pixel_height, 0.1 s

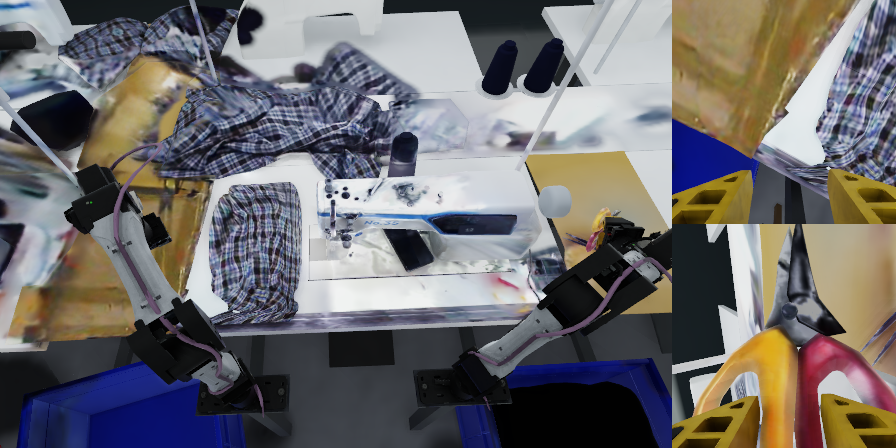R 649 842 523, 13 47 87, 2 88 -48, 31. L -413 716 419, -18 95 27, 85 0 53, 40. Camera 976, -2 84 55, 100 2 0

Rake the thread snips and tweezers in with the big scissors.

R607226111482494478469 L149245260500500500499
